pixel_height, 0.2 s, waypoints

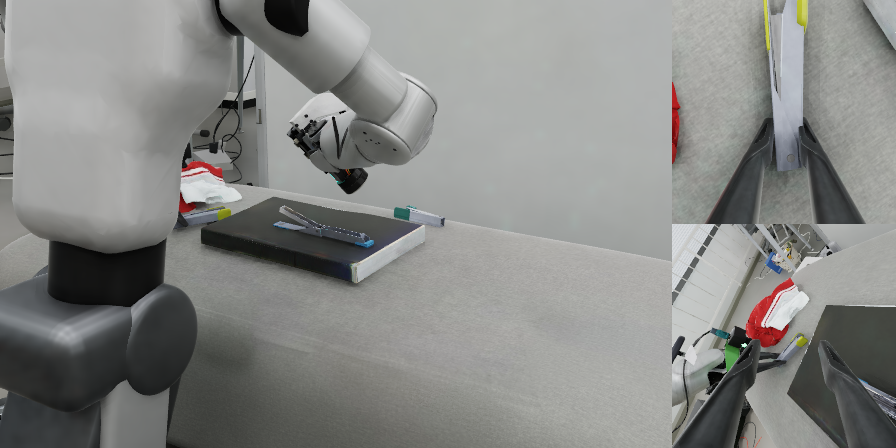R -46 269 1236, -32 20 93, 67 74 8, 40. L -253 418 1347, 59 77 25, 39 0 -92, 17. Camera 424, 0 30 95, 100 0 0

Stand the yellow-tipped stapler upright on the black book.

R304142156500500500501 L181198039500497495493
